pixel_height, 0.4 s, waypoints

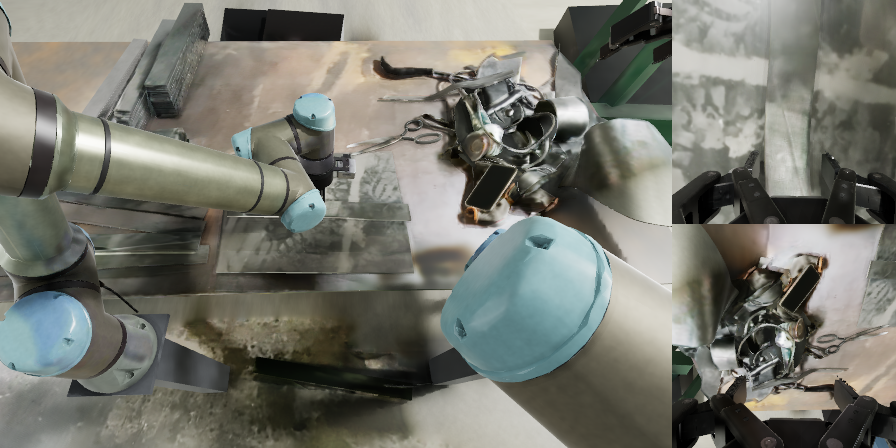R 485 313 506, -3 88 48, -100 -3 -1, 88. L -36 711 470, 0 100 -1, 0 -1 -100, 65. Camera 747, 1 87 50, 100 -1 0

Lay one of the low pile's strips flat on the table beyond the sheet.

L283200107500500500499
